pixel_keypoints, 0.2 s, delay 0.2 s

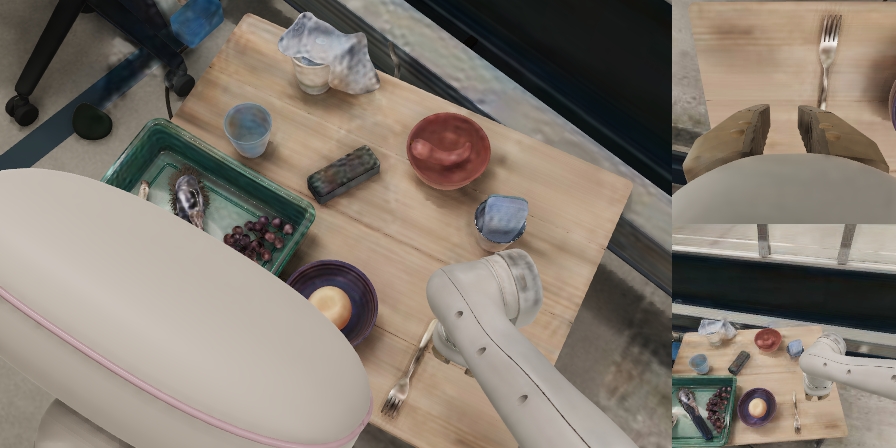R 177 200 1203, 0 43 90, -88 -42 21, 24. Camera 1310, 0 -42 -91

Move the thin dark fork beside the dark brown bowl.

R669695394669746404636721406
